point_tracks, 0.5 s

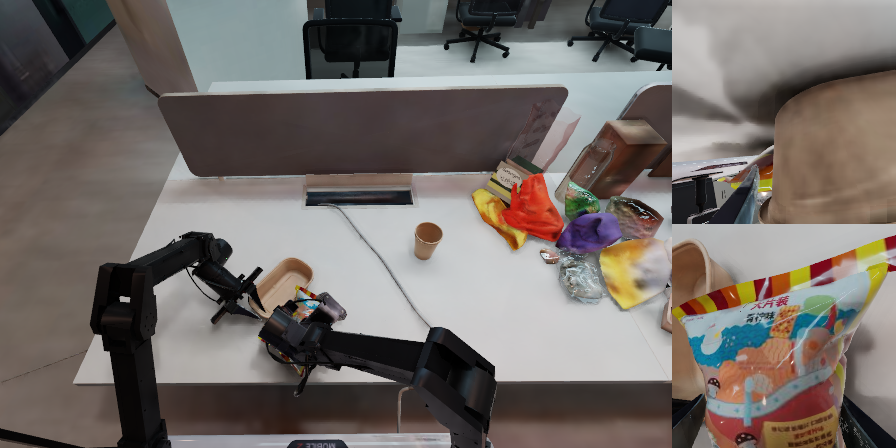R -74 247 819, -7 5 100, 71 70 2, 84. L -195 227 867, 66 69 30, 61 -72 33, 17. Camera 853, -3 -64 -77
0: (304.2, 340.9, 0.699)
1: (289.8, 311.2, 0.818)
2: (320.6, 341.3, 0.820)
10: (224.0, 283.0, 0.831)
11: (264.5, 307.2, 0.873)
12: (254.5, 319.0, 0.861)

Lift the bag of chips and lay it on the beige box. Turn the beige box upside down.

0: (303.8, 341.6, 0.700)
1: (291.5, 314.8, 0.819)
2: (317.5, 339.9, 0.821)
10: (224.1, 282.4, 0.830)
11: (262.8, 308.6, 0.871)
12: (256.7, 316.0, 0.863)
